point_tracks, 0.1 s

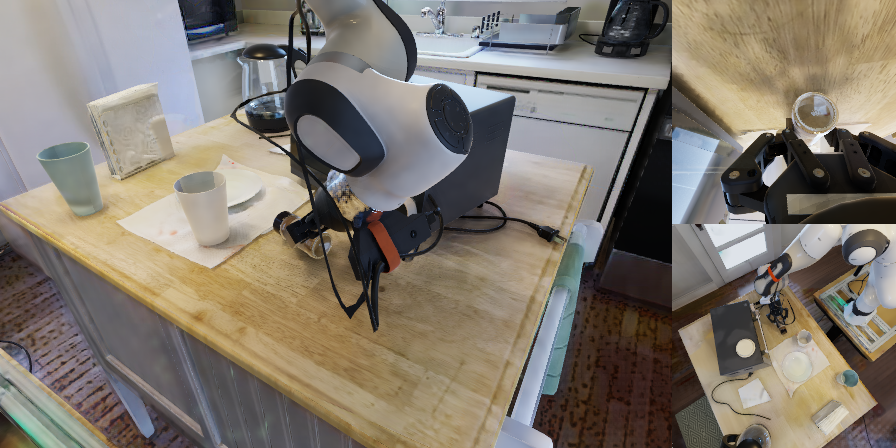R -50 16 664, -46 34 82, -72 40 -57, 43. Camera 405, -4 -84 -54
0: (339.8, 206.3, 0.565)
1: (319.2, 226.2, 0.681)
2: (289.5, 242.4, 0.646)

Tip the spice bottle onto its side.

0: (343.2, 210.9, 0.565)
1: (329.3, 225.4, 0.691)
2: (284.3, 250.1, 0.638)
